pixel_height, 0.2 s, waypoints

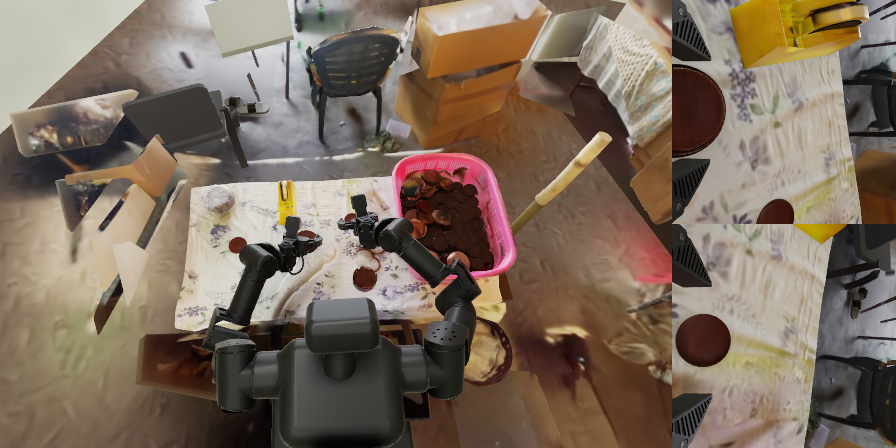R 66 1287 733, -19 74 64, 96 0 28, 96. L -123 1301 663, 13 75 65, 98 -1 -18, 89. Camera 1350, 0 88 48, 100 0 0

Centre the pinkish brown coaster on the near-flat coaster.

R354218063500500500501 L299234067500497499501
